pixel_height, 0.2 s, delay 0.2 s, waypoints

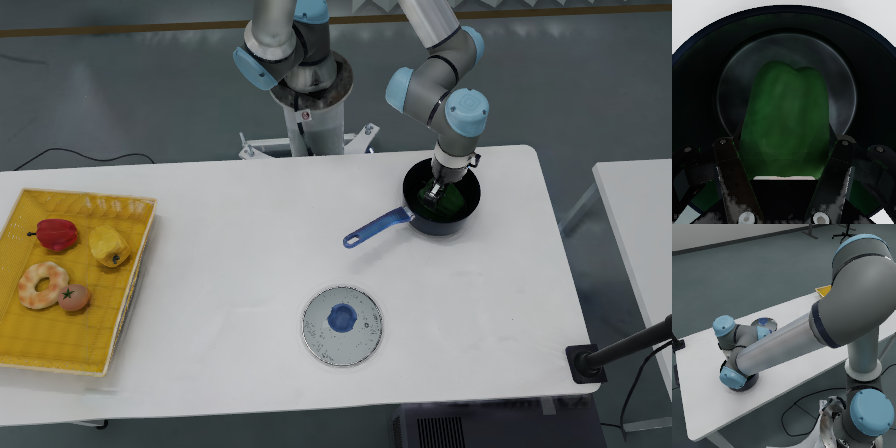R 220 973 562, 0 100 0, -57 0 -82, 62. Camera 1022, -2 89 45, 100 2 0

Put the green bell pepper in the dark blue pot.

R437197040500500500460
